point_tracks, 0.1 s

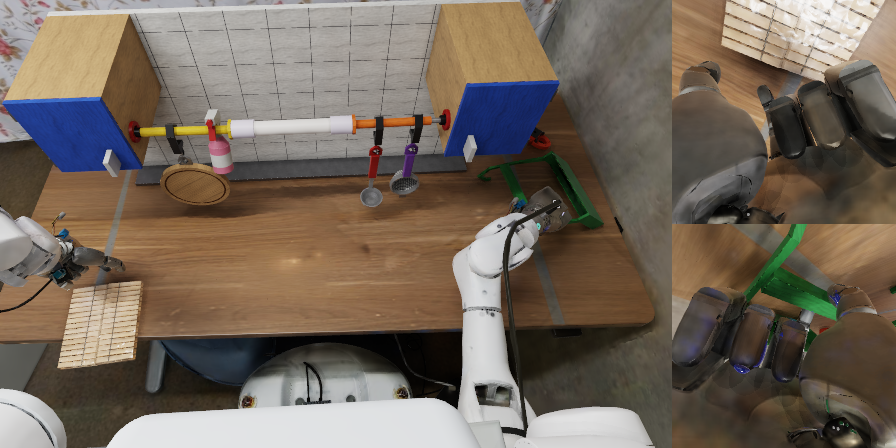R 451 -43 1016, 5 10 99, -98 21 3, 17, tips -42 -151 238, -40 -177 238, -19 -147 138, 2 -149 134, 22 -156 126. L -483 100 916, 44 59 67, -86 7 50, 42, tips -75 142 227, -75 196 228, -35 155 128, -17 158 123, 1 165 116. Camera 903, 0 -52 -85
0: (546.0, 198.0, 0.897)
1: (531.4, 204.3, 1.016)
2: (516.1, 207.6, 1.017)
3: (-0.042, -0.151, 0.238)
4: (-0.040, -0.177, 0.238)
5: (-0.019, -0.147, 0.138)
6: (0.002, -0.149, 0.134)
7: (0.022, -0.156, 0.126)
10: (64.2, 238.6, 0.835)
11: (104.5, 270.2, 0.932)
12: (121.5, 269.7, 0.901)
13: (-0.075, 0.142, 0.227)
14: (-0.075, 0.196, 0.228)
15: (-0.035, 0.155, 0.128)
16: (-0.017, 0.158, 0.123)
17: (0.001, 0.165, 0.116)

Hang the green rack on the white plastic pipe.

0: (546.5, 198.4, 0.897)
1: (528.3, 205.3, 1.016)
2: (520.0, 207.1, 1.016)
6: (0.002, -0.150, 0.134)
10: (60.8, 236.6, 0.840)
11: (107.5, 266.6, 0.934)
12: (119.8, 267.2, 0.894)
